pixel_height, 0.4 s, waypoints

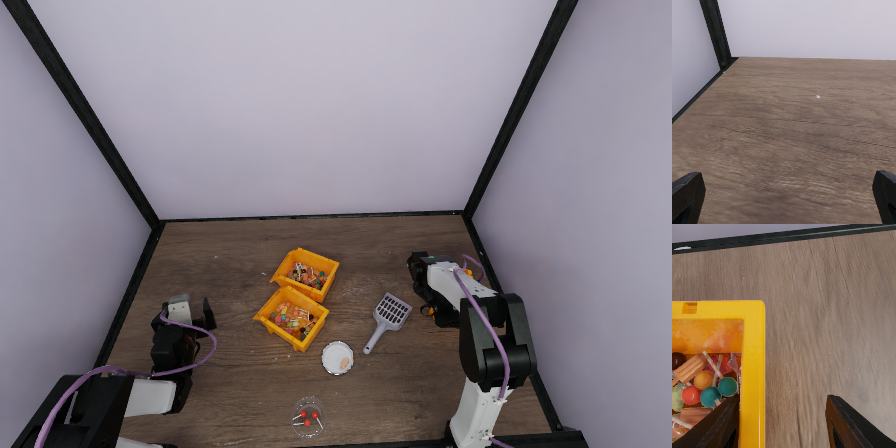R 346 805 381, 66 75 -7, -9 -1 -100, 43. L -383 775 395, -26 23 94, 97 5 25, 87. Camera 873, 1 75 66, 100 -1 0

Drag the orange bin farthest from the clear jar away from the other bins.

R460319071500501501501 L188306097500500500501
